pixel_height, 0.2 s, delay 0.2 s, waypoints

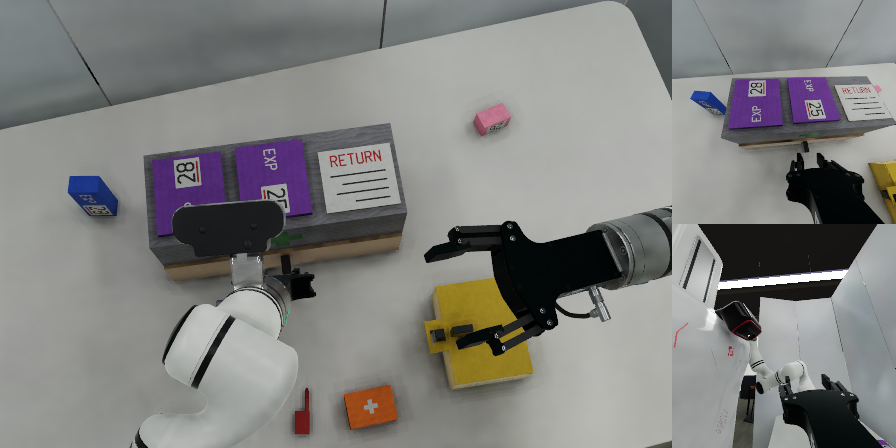R 94 539 136, -91 -28 -29, -30 -2 95, 62. L -65 817 223, 5 90 42, 100 -8 6, 31. Camera 900, 0 94 33, 100 0 0

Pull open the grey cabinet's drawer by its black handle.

L282275075493494505499
